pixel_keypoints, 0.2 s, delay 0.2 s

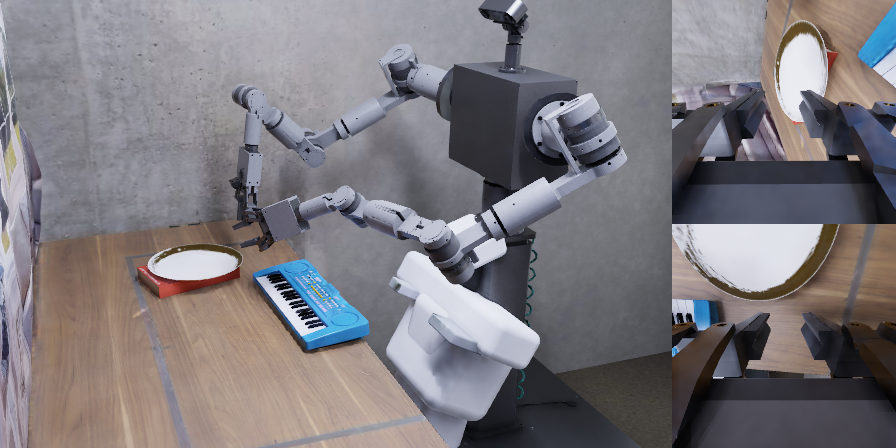R -265 -15 2210, -13 95 29, -42 -32 85, 36. L -245 28 2008, -76 26 59, 39 92 9, 38. Camera 878, 0 -94 -34

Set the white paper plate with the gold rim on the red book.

R413433500413498498406487502 L441496498412529498403499498
